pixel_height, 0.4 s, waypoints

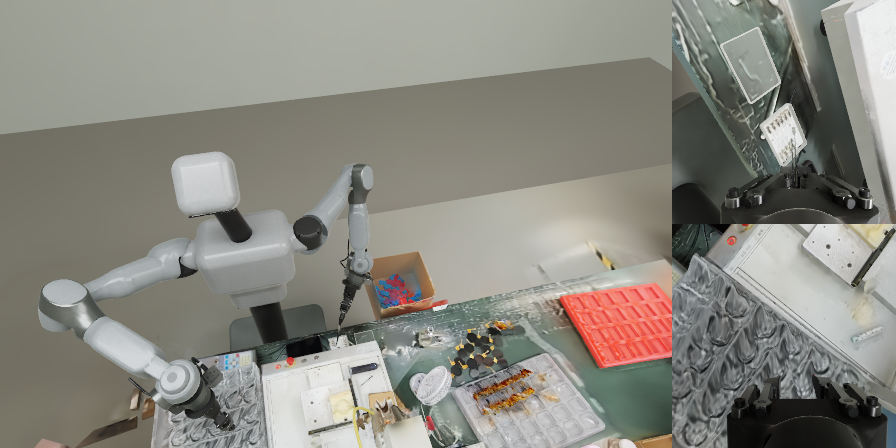R -312 1186 232, 18 98 -9, 76 -20 -62, 38. L 18 1463 669, -28 74 -61, -18 -67 -72, 5. Camera 1547, 0 77 64, 100 0 0

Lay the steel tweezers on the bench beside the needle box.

R229424362500500500502 L340322086500500500495
